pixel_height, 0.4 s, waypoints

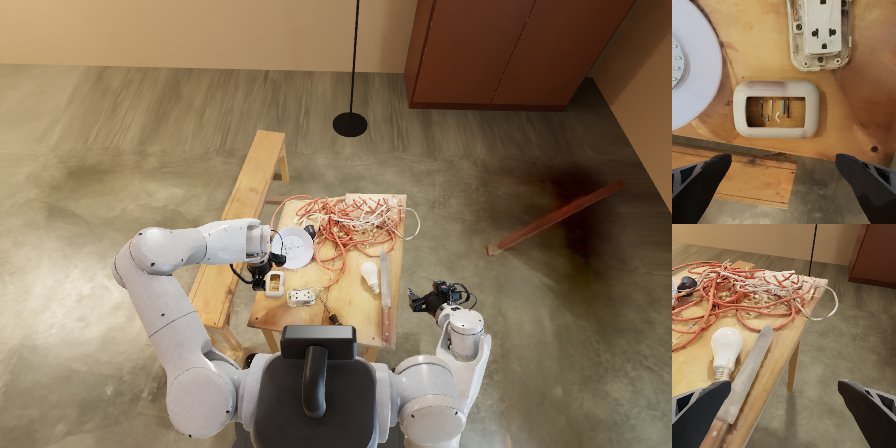R 283 1056 462, -21 60 77, 96 -1 27, 82. L -216 1134 533, 0 100 0, -1 0 -100, 82. Camera 1222, 2 84 55, 100 -2 0

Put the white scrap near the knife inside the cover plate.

done
